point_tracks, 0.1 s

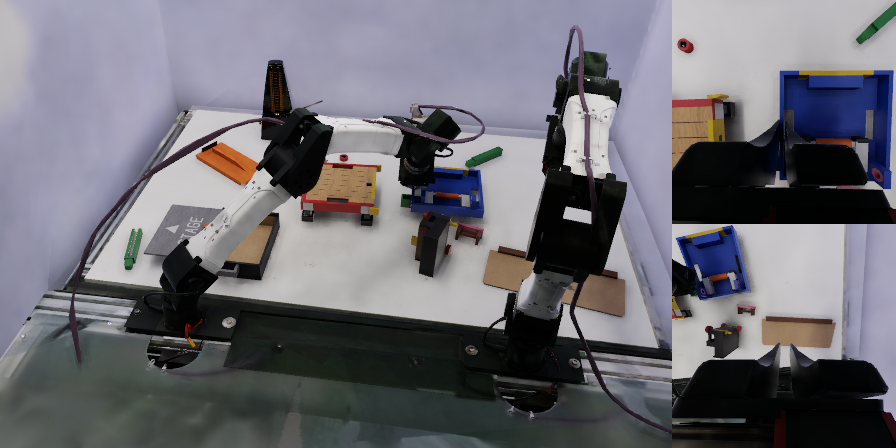R 402 -85 1112, 16 28 95, 96 19 -22, 14. L 180 -97 1411, 9 3 100, 99 9 -9, 6. Camera 863, 0 -77 -63
0: (570.0, 151.9, 0.999)
1: (546.9, 176.0, 1.116)
2: (566.3, 179.3, 1.109)
10: (416.2, 176.4, 1.292)
11: (419.5, 182.6, 1.410)
12: (408.3, 181.6, 1.412)

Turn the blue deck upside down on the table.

0: (570.0, 151.8, 0.999)
1: (546.9, 176.0, 1.116)
2: (566.3, 179.4, 1.109)
10: (415.3, 181.7, 1.300)
11: (418.0, 187.1, 1.419)
12: (409.4, 186.5, 1.421)
